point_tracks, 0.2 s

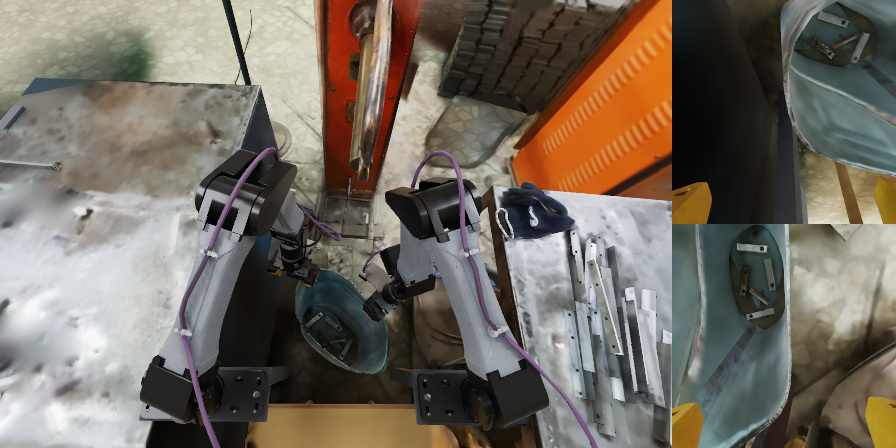R 128 222 821, -25 41 88, 69 -56 46, 79. L -123 156 821, -7 62 78, 95 28 -14, 81. Camera 560, -1 -43 -90
0: (397.5, 291.1, 0.716)
1: (368.8, 311.3, 0.799)
2: (389.8, 288.2, 0.844)
10: (292.3, 255.2, 0.727)
11: (310.4, 282.4, 0.814)
12: (278.4, 271.8, 0.828)

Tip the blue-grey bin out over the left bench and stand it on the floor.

0: (389.6, 292.0, 0.747)
1: (361.1, 307.8, 0.834)
2: (380.8, 284.6, 0.877)
10: (295.5, 260.6, 0.761)
11: (312.2, 283.8, 0.853)
12: (282.4, 273.7, 0.865)
